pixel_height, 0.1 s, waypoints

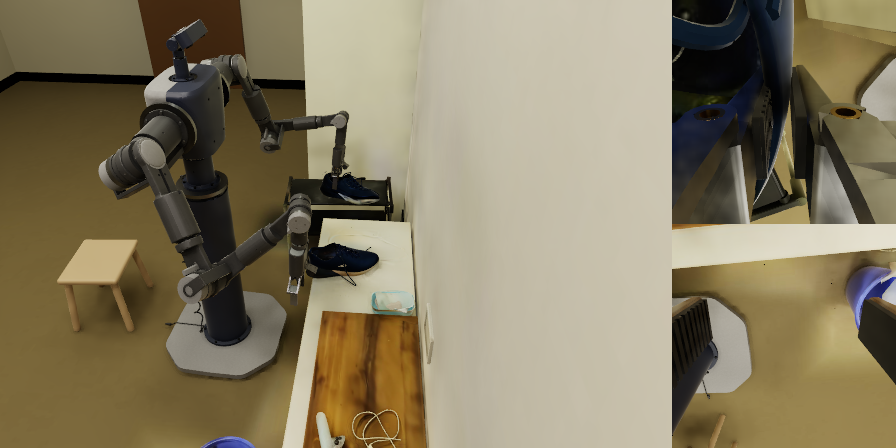R -117 1068 1115, -7 100 2, -17 1 -98, 74. L -4 1263 2064, -10 98 -14, -30 -17 -94, 8. Camera 1331, 0 59 81, 100 0 0

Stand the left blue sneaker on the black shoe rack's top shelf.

R297295263 L331170053506476493492
